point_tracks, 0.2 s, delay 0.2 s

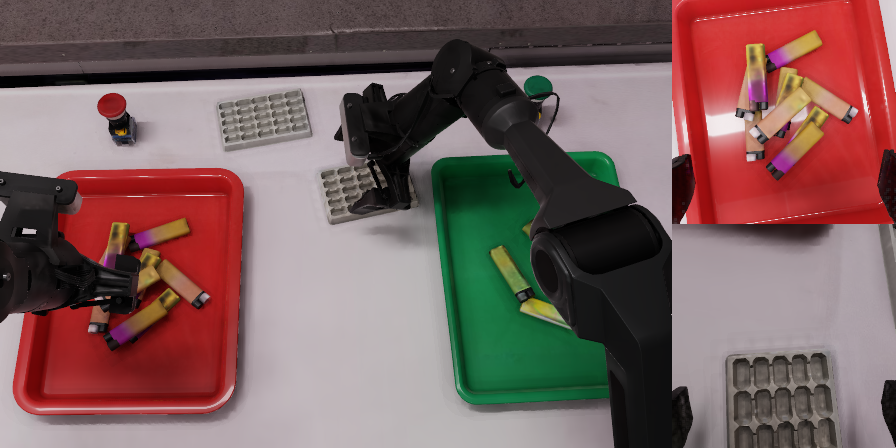R 19 -67 928, -57 40 72, -17 -91 37, 100. L -257 50 741, 5 4 100, 99 11 -5, 100. Camera 871, 0 -43 -90
0: (411.6, 123.9, 0.841)
1: (359.5, 214.2, 0.906)
2: (342.4, 130.1, 0.950)
10: (24.6, 277.3, 0.621)
11: (139.1, 279.9, 0.738)
12: (23.4, 266.6, 0.744)

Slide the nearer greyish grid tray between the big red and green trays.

0: (412.4, 126.2, 0.848)
1: (360.9, 216.4, 0.911)
2: (344.3, 133.3, 0.957)
10: (24.9, 277.0, 0.621)
11: (139.3, 279.8, 0.738)
12: (23.6, 266.2, 0.744)
